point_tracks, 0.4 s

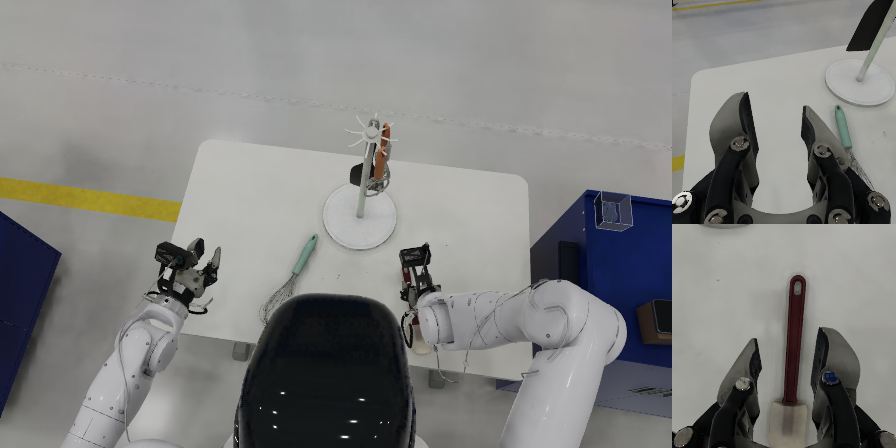R 194 150 1245, -14 -21 97, 98 -15 11, 42. L -278 54 1107, 40 -76 52, 92 37 -16, 35. Camera 1292, 0 -41 -91
0: (428.9, 301.1, 1.129)
1: (401.6, 286.0, 1.242)
2: (425.6, 281.9, 1.249)
10: (180.6, 293.0, 1.044)
11: (221.7, 253.0, 1.102)
12: (199.9, 243.6, 1.111)

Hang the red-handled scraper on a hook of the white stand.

0: (425.4, 298.5, 1.149)
1: (400.6, 286.9, 1.265)
2: (425.0, 283.5, 1.270)
10: (180.6, 293.0, 1.044)
11: (222.0, 253.1, 1.102)
12: (199.7, 243.5, 1.111)
